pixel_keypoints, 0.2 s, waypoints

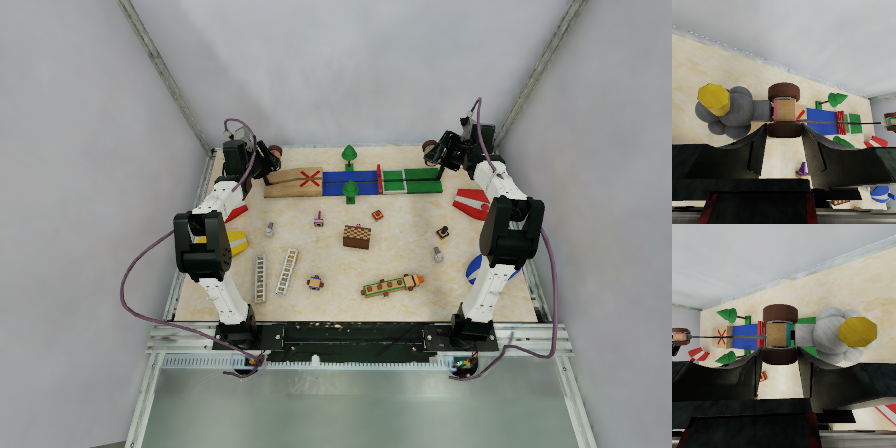R 326 -221 1037, -32 -40 86, 86 25 44, 51. L -217 -207 1050, 26 -54 80, 85 -26 -46, 51. Camera 972, -4 -49 -87

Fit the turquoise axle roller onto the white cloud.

R628419515602402522608408505 L414436513432409523427415504
